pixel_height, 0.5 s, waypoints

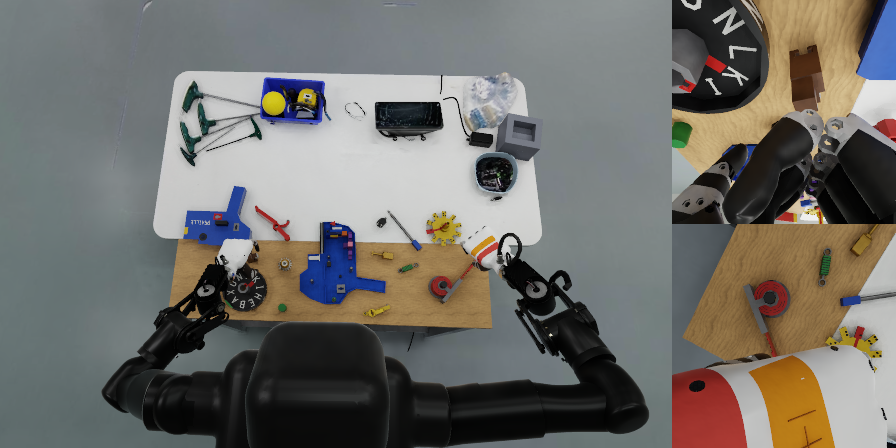R 353 1119 253, -18 98 -10, -47 0 88, 22, tips -40 128 184, -44 173 202, -46 125 145, -65 132 133, -87 137 128. L -219 1233 273, 50 87 0, 1 0 100, 51, tips 35 96 196, 38 180 208, 41 119 149, 61 124 139, 84 127 136. Camera 1306, 0 96 29, 100 0 0

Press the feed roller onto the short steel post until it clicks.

R470258187500500500506i500500500l500500500 L285264025500500499506t500500500i500500500m500500500
